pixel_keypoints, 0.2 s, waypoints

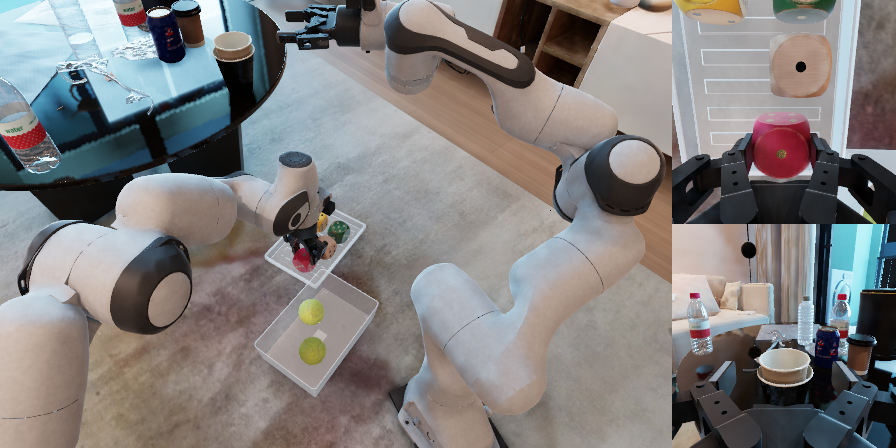R -103 -398 866, -99 -5 11, 12 -76 65, 85. L -82 81 1133, 0 66 76, 83 42 -37, 46. Camera 973, 0 -65 -76

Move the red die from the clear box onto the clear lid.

R508206500444225498454188502 L466504506483559503456537510
